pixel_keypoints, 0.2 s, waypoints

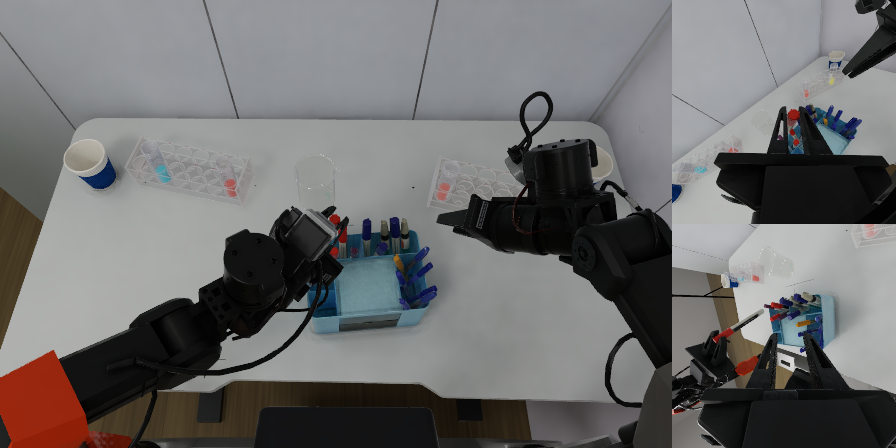R 161 4 676, -59 -5 81, 75 35 56, 32. L -2 -5 643, 57 -62 54, 76 65 -6, 15. Camera 853, -1 -45 -89

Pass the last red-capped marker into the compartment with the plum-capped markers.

R696529494606503495632514500 L419573516483499528472486528
